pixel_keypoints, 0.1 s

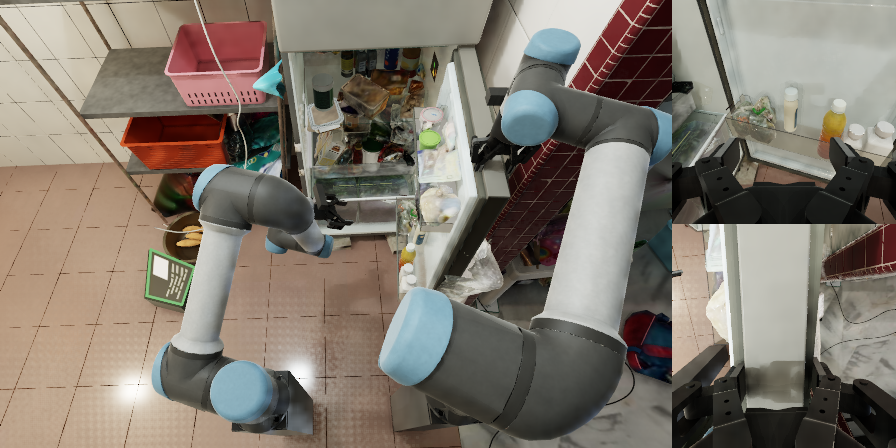R 354 -125 813, 3 54 84, 100 2 -5, 50. L 41 -40 1298, 86 8 51, 24 81 -53, 78. Camera 1073, -2 -52 -86

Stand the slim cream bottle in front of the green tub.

R680357500648417499670418501 L484477507517500506510468506
